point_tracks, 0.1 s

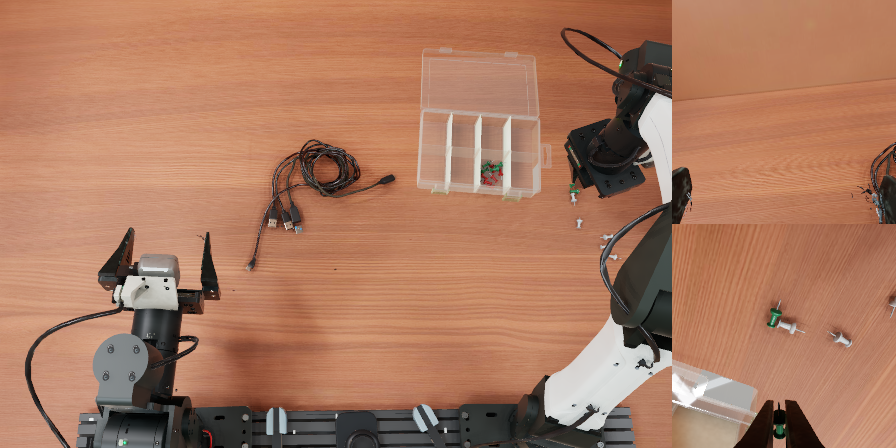R 369 -65 855, 1 31 95, 33 89 -30, 7. L -216 21 737, 2 -93 38, 99 6 11, 93. Camera 881, -1 -30 -96
0: (618.0, 145.2, 0.741)
1: (576.8, 173.0, 0.859)
2: (585.1, 188.5, 0.851)
10: (156.4, 332.0, 0.692)
11: (213.6, 242.5, 0.743)
12: (124.4, 237.1, 0.731)

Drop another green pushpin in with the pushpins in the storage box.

0: (583.7, 148.9, 0.744)
1: (548.7, 178.4, 0.861)
2: (553.7, 190.2, 0.855)
10: (156.4, 332.0, 0.692)
11: (213.5, 242.4, 0.743)
12: (124.3, 237.1, 0.731)
